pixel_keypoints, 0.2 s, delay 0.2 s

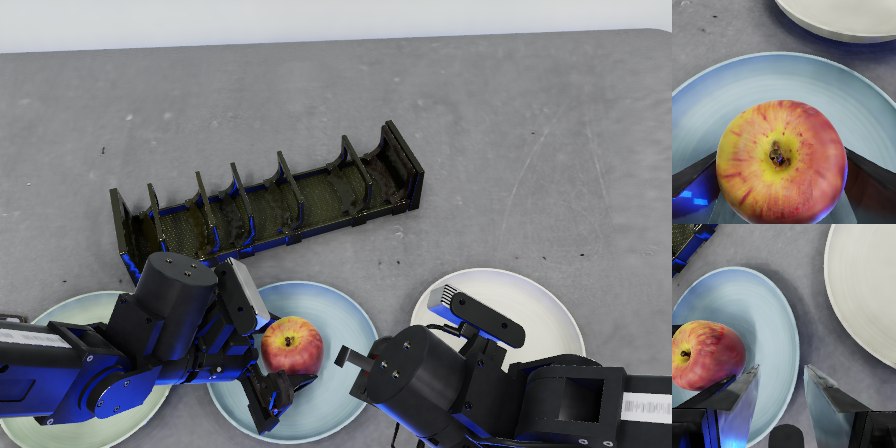R 55 149 571, -28 2 96, 85 48 24, 29. L -48 142 636, 68 15 72, 45 69 -57, 69. Camera 621, 0 -63 -78

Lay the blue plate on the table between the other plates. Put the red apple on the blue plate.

R611776500533706499577739501 L359694489473756480433634500
